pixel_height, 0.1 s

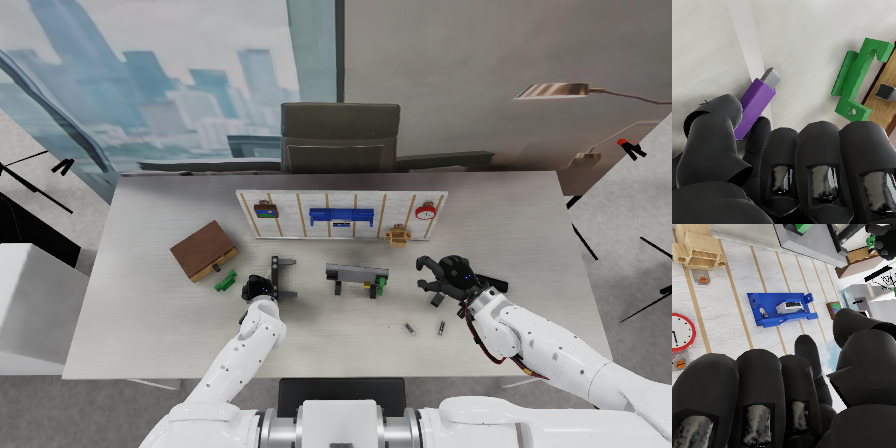R 192 953 341, -85 52 4, 4 15 -99, 21, tips -17 -132 191, -7 -158 190, -19 -118 105, -9 -115 98, 5 -116 88. L -258 1224 365, -16 99 -5, -29 0 96, 16, tips -14 143 197, -10 162 189, -13 122 113, 1 121 103, 13 122 90. Camera 1233, -1 89 45, 100 2 0

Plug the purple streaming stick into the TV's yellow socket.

R420275280500500500502i500500500 L259298009500500500484t501501499i501499499r500500500l500500500
